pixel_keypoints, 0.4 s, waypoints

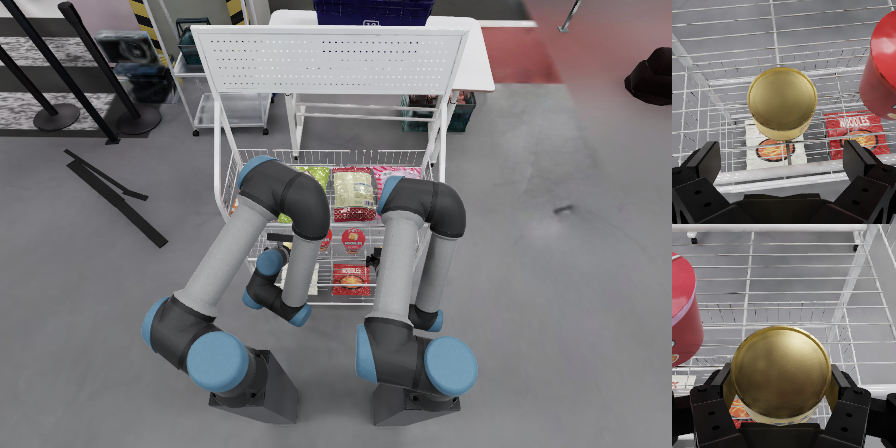R 179 126 1379, 4 -24 97, 100 4 -3, 59. L -187 104 1380, 6 -5 100, 99 9 -6, 85. Camera 1033, 0 -53 -85

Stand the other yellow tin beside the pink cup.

R550562503542546502551546503 L445547500466542500438538500
